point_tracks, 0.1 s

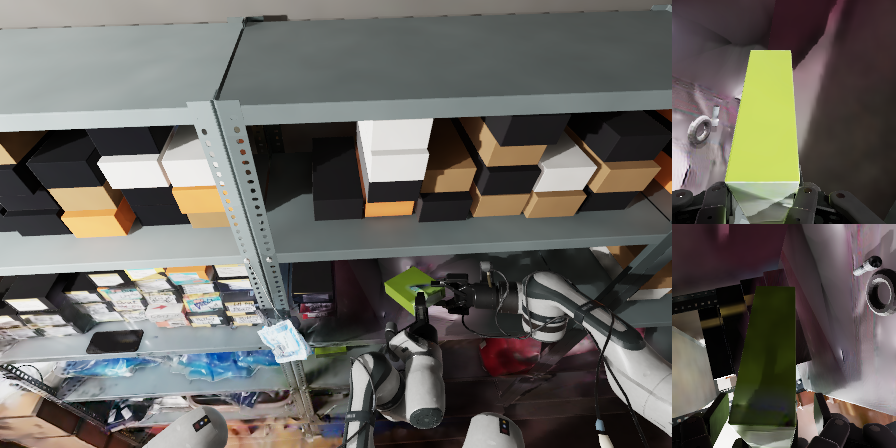R 293 209 1051, -94 2 35, 20 85 49, 74. L 253 227 1030, 17 -53 83, -21 -84 -50, 43. Camera 1430, -1 -69 -72
0: (476.1, 295.6, 1.009)
1: (432.1, 281.5, 1.028)
2: (434.1, 304.8, 1.074)
10: (423.0, 333.1, 0.931)
11: (420.7, 293.0, 1.015)
12: (422.5, 308.7, 1.046)

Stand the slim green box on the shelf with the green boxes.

0: (474.3, 296.4, 1.006)
1: (430.3, 282.1, 1.026)
2: (432.3, 305.2, 1.072)
10: (423.0, 333.1, 0.931)
11: (421.3, 298.1, 1.024)
12: (421.9, 303.9, 1.036)
